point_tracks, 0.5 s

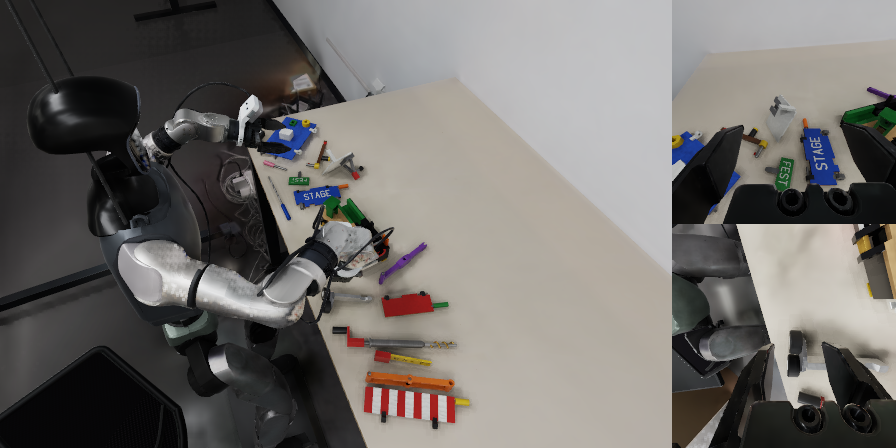R -12 117 852, -28 45 85, 96 7 28, 38. L -126 -210 989, 92 6 38, 21 76 -62, 82. Camera 792, 0 -64 -77
0: (347.4, 258.2, 0.751)
1: (316.7, 279.4, 0.845)
2: (343.4, 280.3, 0.860)
10: (233.8, 130.1, 0.944)
11: (286.9, 150.9, 0.958)
12: (281.6, 124.6, 1.021)

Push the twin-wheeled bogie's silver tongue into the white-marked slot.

0: (348.4, 263.0, 0.750)
1: (315.8, 281.5, 0.845)
2: (342.9, 284.4, 0.860)
10: (233.8, 130.1, 0.944)
11: (286.9, 151.0, 0.958)
12: (281.6, 124.7, 1.021)
